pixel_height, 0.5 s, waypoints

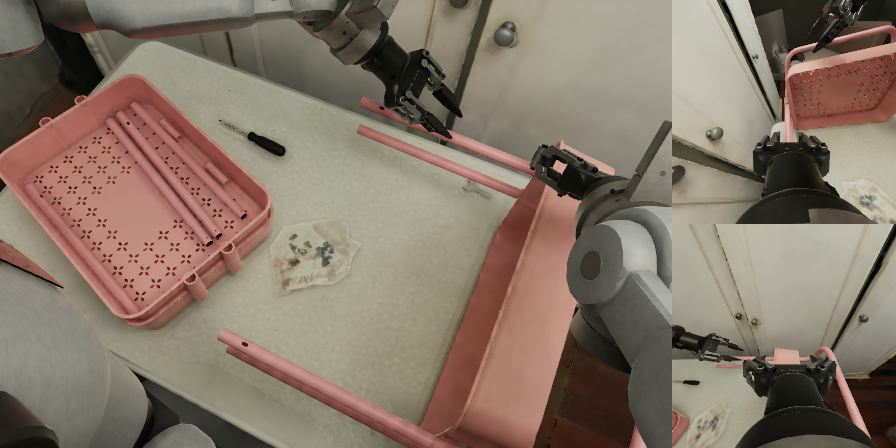R 297 498 335, 33 62 71, 90 3 -44, 102. L 171 610 486, 72 66 -21, -44 20 -88, 37. Camera 833, 0 89 46, 100 0 0

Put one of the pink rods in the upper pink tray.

R581176282500500500500 L474144186500500500499
